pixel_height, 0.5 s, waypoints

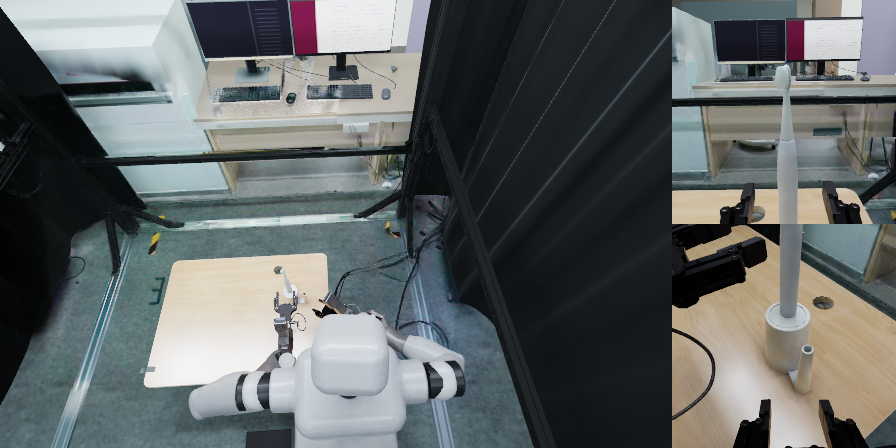R -94 1380 509, -75 47 46, 52 0 85, 41. L -224 1285 523, -6 -11 99, 100 -1 6, 60. Camera 1499, -1 83 56, 100 1 0

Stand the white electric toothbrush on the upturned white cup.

done
